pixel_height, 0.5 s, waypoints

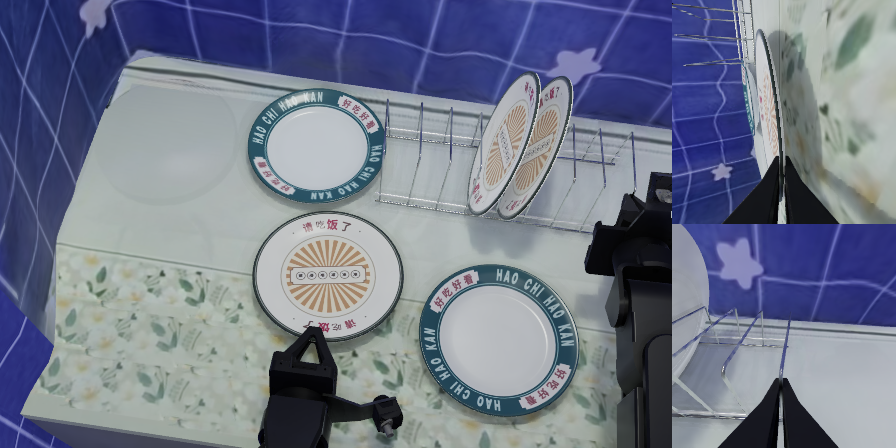R 335 725 414, 16 37 91, 99 -6 -15, 2. L -25 788 277, 13 35 93, -5 94 -34, 3. Camera 811, 0 88 47, 100 0 0

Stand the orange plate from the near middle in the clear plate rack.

R628206084499500500498 L308346068500500500497
